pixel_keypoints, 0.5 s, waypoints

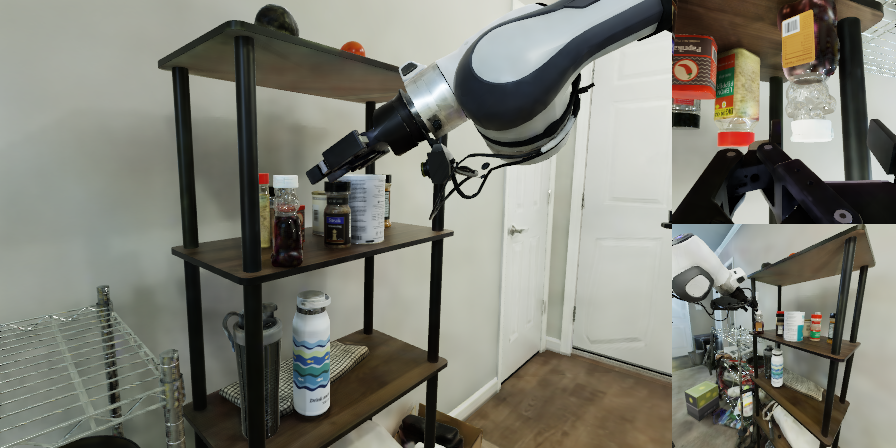R -21 -74 582, -80 46 39, -37 14 -92, 65. Camera 514, 0 -99 -16

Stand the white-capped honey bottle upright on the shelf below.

R523370530474431529447434526
